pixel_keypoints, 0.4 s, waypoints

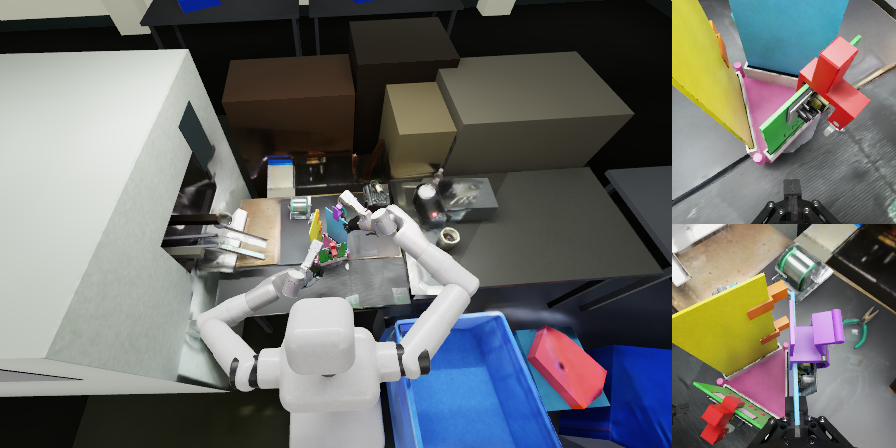R 43 2 1252, -49 2 87, 66 -64 39, 4. L -75 186 1298, 30 -11 95, 90 36 -24, 0. Camera 1330, -2 -53 -85

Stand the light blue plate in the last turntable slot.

R526503508509504509511502505 L472575500485565500481562500
